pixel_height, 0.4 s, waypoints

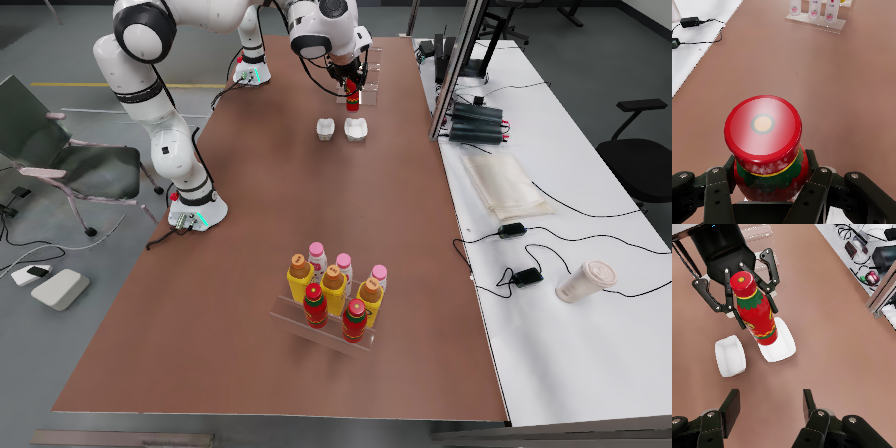R 53 562 1044, 18 83 52, 93 3 -37, 62. L 75 664 1205, 10 69 -71, -99 3 -11, 58. Camera 930, 0 80 59, 100 0 0

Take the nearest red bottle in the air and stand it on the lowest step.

R358109354496561499501 L365068275501458503482
